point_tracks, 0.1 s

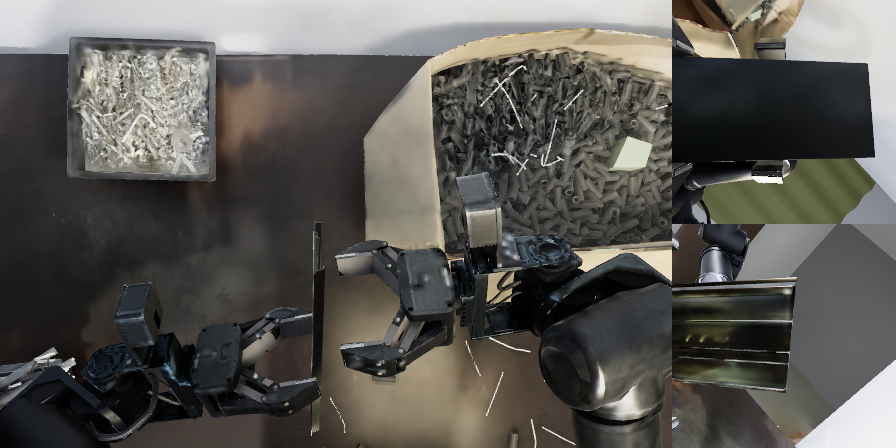R -10 83 584, -99 13 6, -4 -66 75, 107. L -22 135 627, 98 -19 -9, 6 66 -75, 76. Camera 863, 6 -6 -100
0: (449.3, 295.2, 0.577)
1: (327.3, 364.6, 0.537)
2: (323.5, 263.9, 0.632)
10: (204.2, 373.2, 0.638)
11: (316.1, 394.0, 0.591)
12: (313.4, 318.2, 0.663)

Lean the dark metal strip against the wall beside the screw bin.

0: (445.5, 294.9, 0.578)
1: (323.3, 364.5, 0.537)
2: (320.0, 263.6, 0.632)
10: (207.6, 371.9, 0.639)
11: (318.4, 375.8, 0.606)
12: (317.2, 331.8, 0.647)
